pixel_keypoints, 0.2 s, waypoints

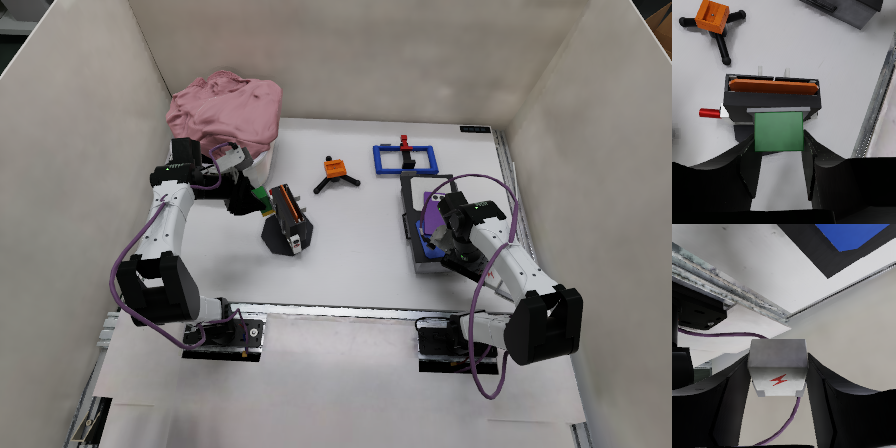R 373 123 909, 36 48 80, 57 -79 21, 50. L -193 -61 906, 83 -3 56, 43 68 -59, 38. Camera 988, 2 -48 -87

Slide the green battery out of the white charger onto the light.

R651541505644584508656560503 L376463500427472505422456495
